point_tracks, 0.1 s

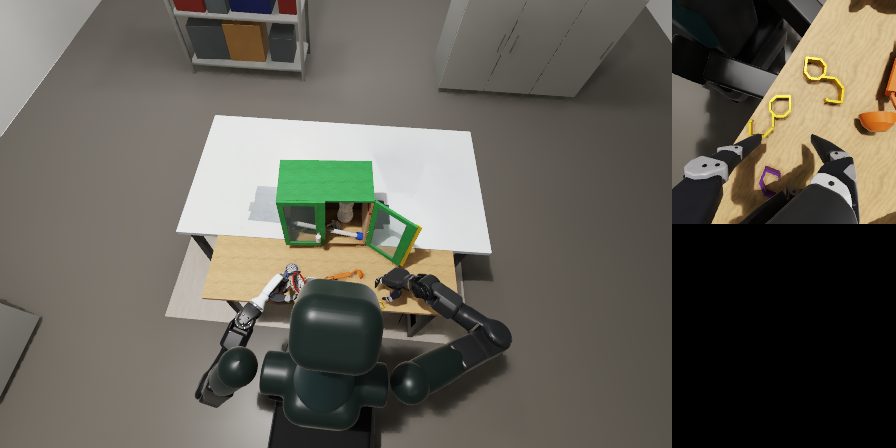R 162 255 1251, -33 60 73, -49 -77 41, 45, tips 21 64 204, 17 127 203, 3 69 135, -20 76 137, -43 84 138. L -132 214 1200, 99 -12 -12, -5 -87 50, 73, tips 3 67 186, 8 161 179, 20 97 133, 42 104 129, 65 111 125. Camera 1277, 2 -49 -87
0: (394.6, 277.2, 1.163)
1: (384.6, 300.4, 1.237)
2: (375.1, 285.5, 1.264)
3: (0.021, 0.064, 0.204)
4: (0.017, 0.127, 0.203)
5: (0.003, 0.069, 0.135)
6: (-0.020, 0.076, 0.137)
7: (-0.043, 0.084, 0.138)
10: (266.4, 287.6, 1.215)
11: (298.9, 271.9, 1.224)
12: (298.8, 296.8, 1.177)
13: (0.003, 0.067, 0.186)
14: (0.008, 0.161, 0.179)
15: (0.020, 0.097, 0.133)
16: (0.042, 0.104, 0.129)
17: (0.065, 0.111, 0.125)

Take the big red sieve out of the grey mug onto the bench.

0: (394.4, 278.3, 1.165)
1: (385.1, 302.4, 1.238)
2: (374.7, 286.1, 1.267)
3: (0.021, 0.065, 0.204)
4: (0.017, 0.126, 0.203)
10: (265.4, 287.0, 1.209)
11: (298.0, 277.2, 1.207)
12: (297.9, 290.0, 1.183)
